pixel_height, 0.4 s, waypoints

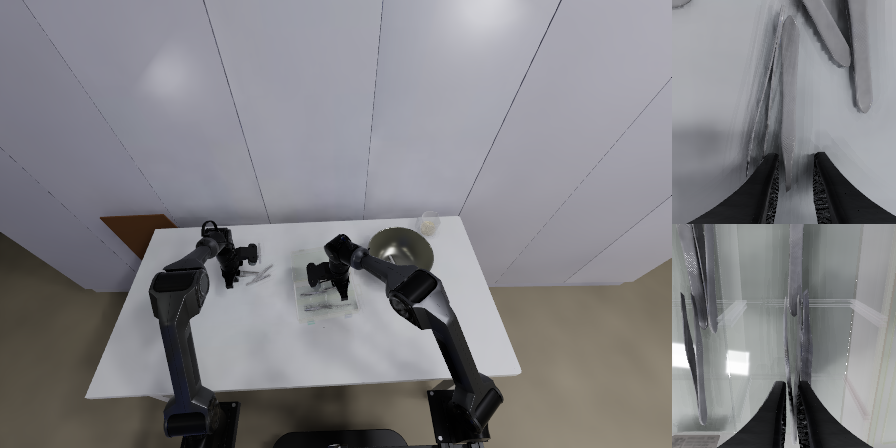R -2 881 446, 0 100 0, -18 0 98, 6. L -356 899 494, -7 100 -3, 19 -2 -98, 18. Camera 913, -1 78 62, 100 1 0

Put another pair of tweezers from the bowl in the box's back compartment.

R340287023500500500494 L236278006500500500501
